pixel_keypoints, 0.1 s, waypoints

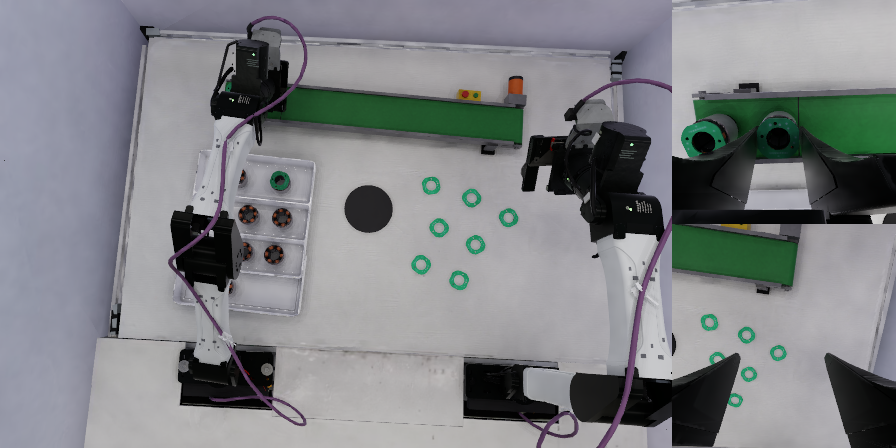R 398 -105 881, -1 -50 87, 100 -4 -1, 93. L -145 -286 1038, 8 -51 86, 99 13 -2, 44. Camera 1064, 0 -15 -99

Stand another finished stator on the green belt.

R742459500 L419328498435304498426302497
